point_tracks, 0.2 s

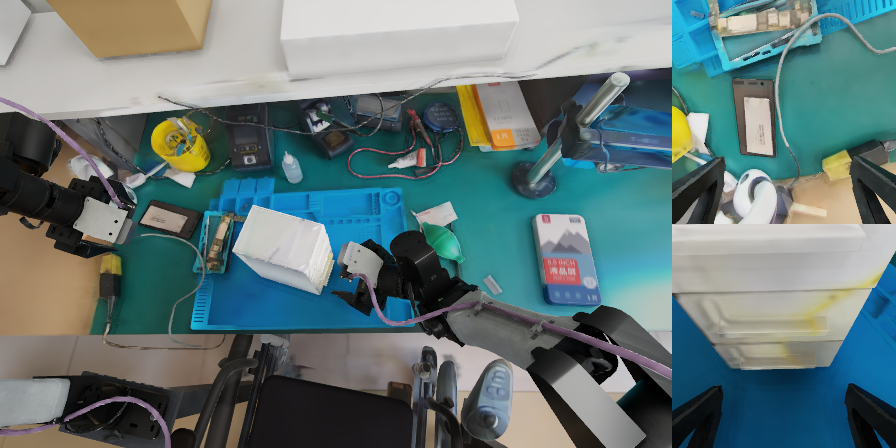R 16 98 675, -78 -2 63, 31 -88 36, 76. L -392 2 620, 25 28 93, -28 94 -21, 80. Camera 698, -9 -39 -92
0: (398.8, 281.7, 0.600)
1: (336.8, 297.3, 0.658)
2: (351.5, 251.8, 0.692)
10: (51.9, 203.0, 0.509)
11: (107.8, 251.6, 0.610)
12: (130.4, 199.7, 0.630)

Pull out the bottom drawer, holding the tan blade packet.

0: (402.2, 284.5, 0.607)
1: (340.3, 300.4, 0.664)
2: (354.1, 254.7, 0.698)
10: (51.7, 203.0, 0.508)
11: (107.6, 251.7, 0.609)
12: (130.4, 199.5, 0.630)
